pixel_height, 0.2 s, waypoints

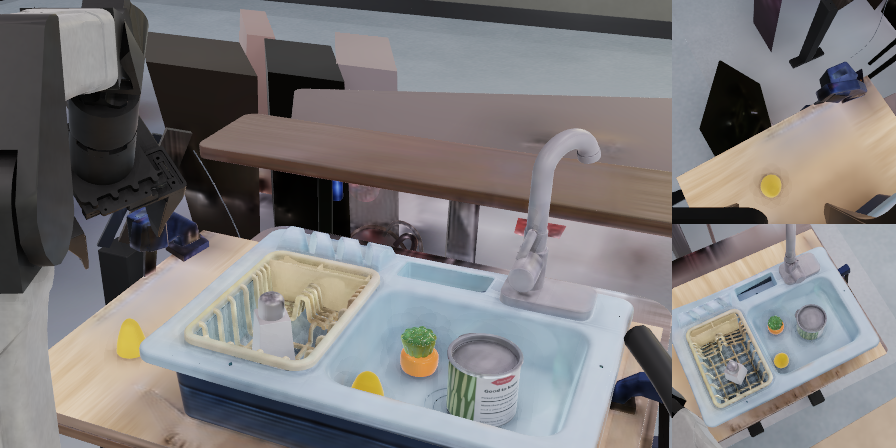R -210 388 750, -25 80 54, 80 -15 59, 74. Camera 520, 0 44 90, 100 0 0

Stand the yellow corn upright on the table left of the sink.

R122245129499501500499
